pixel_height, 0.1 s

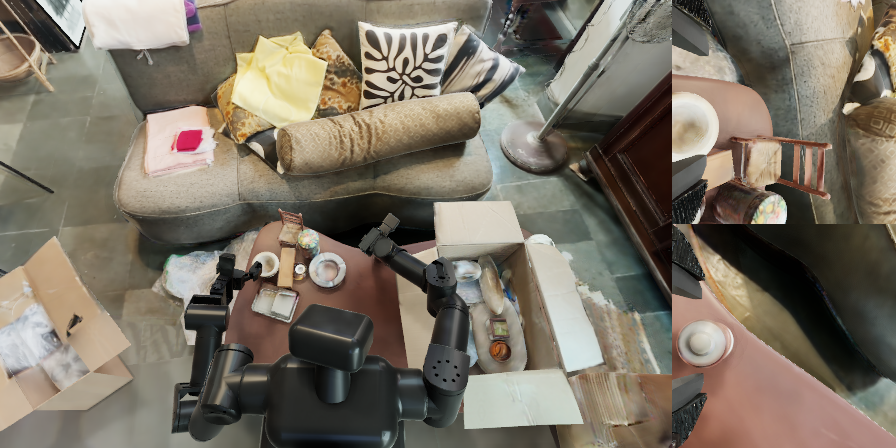R 177 1396 587, 22 94 26, 75 1 -67, 67. L -343 1276 503, 13 59 79, 98 3 -19, 82. Camera 1491, 0 89 45, 100 0 0

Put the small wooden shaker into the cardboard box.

R381252067499501499499 L246258215
